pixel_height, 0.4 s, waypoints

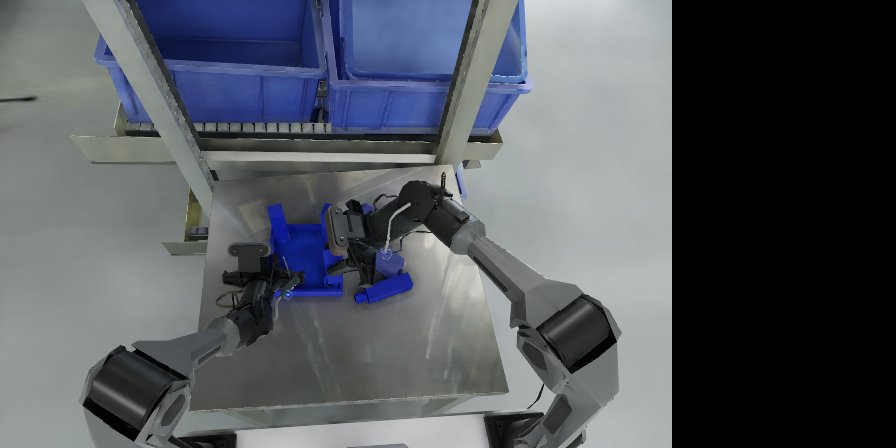R -18 702 323, -64 76 -7, 12 1 -99, 30. L -159 820 376, 0 59 80, -100 0 1, 6. Camera 849, -2 87 49, 100 2 0

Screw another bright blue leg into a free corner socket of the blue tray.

R331256149499503503470 L270261026500500500494
